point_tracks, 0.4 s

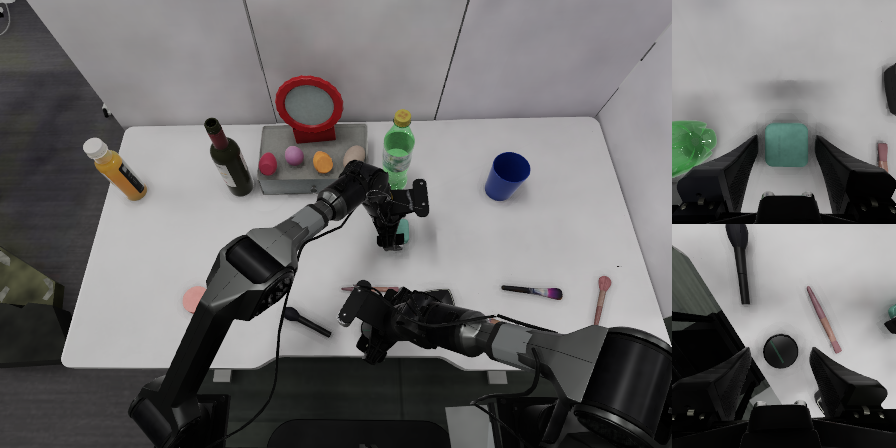R 74 194 800, -22 27 94, 52 -78 35, 76. L 131 12 911, 36 40 84, -2 90 -43, 73. Camera 854, -5 -43 -90
0: (397.6, 322.3, 0.688)
1: (362.5, 348.0, 0.783)
2: (386.9, 304.4, 0.817)
10: (381.7, 205.2, 0.810)
11: (397.3, 249.6, 0.892)
12: (395.5, 210.4, 0.931)

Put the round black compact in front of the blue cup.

0: (397.0, 326.1, 0.714)
1: (363.5, 349.5, 0.810)
2: (385.7, 309.1, 0.843)
10: (365.4, 200.1, 0.772)
11: (382.8, 248.8, 0.851)
12: (378.6, 206.7, 0.896)
